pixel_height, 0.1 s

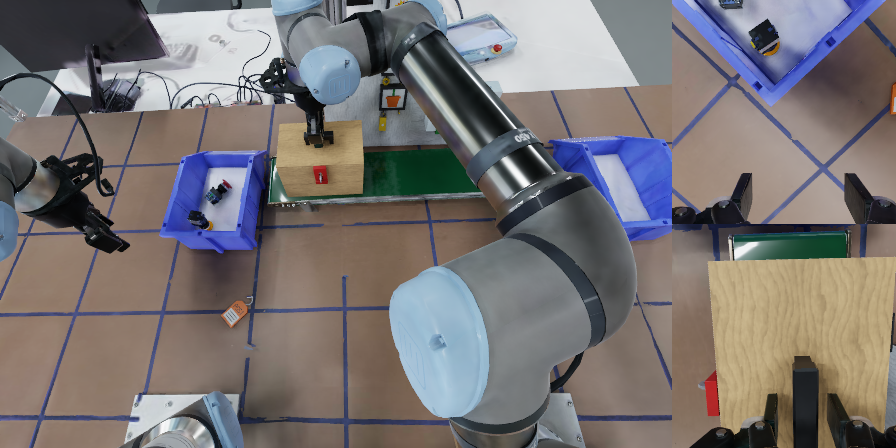R -74 577 491, 0 100 0, -1 0 100, 38. L -484 557 240, -1 100 -1, 71 0 -70, 68. Camera 814, -5 91 41, 100 6 0

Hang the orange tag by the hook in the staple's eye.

R318136240500500500502 L159260205494500506499
